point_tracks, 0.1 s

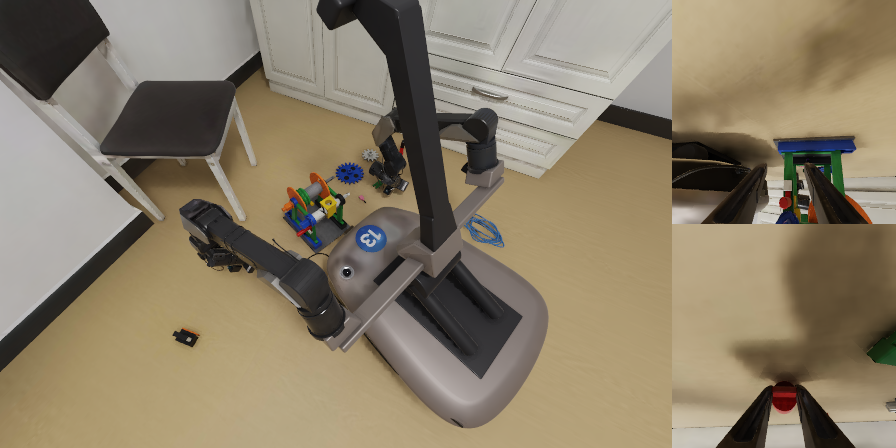R 298 -198 1357, 39 -4 92, -80 -51 31, 21. L -261 112 1032, 63 3 77, -55 -68 48, 37. Camera 1061, 0 -53 -85
0: (393.1, 180.1, 1.246)
1: (401.8, 184.8, 1.350)
2: (394.3, 180.8, 1.363)
10: (234.5, 256.4, 0.939)
11: (261.1, 248.9, 1.046)
12: (267.8, 260.4, 1.018)

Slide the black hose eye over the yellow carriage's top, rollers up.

0: (393.1, 179.6, 1.244)
1: (399.8, 183.3, 1.351)
2: (396.2, 181.4, 1.358)
10: (228.6, 261.1, 0.930)
11: (254.9, 253.5, 1.039)
12: (261.4, 265.9, 1.014)
